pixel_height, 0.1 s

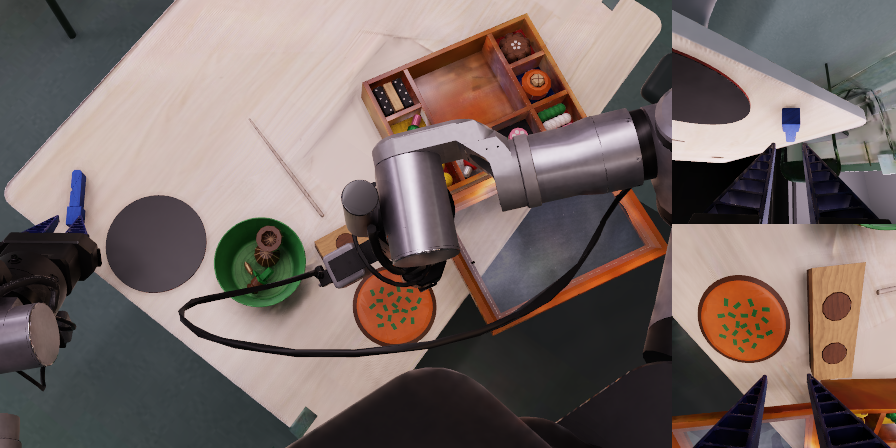R 91 1042 253, 0 100 1, -43 -1 90, 41. L -355 1057 295, 0 78 63, -100 -1 0, 29. Camera 1105, 0 96 27, 100 0 0

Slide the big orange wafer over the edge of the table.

R422265054499501500499 L068223049500500500499
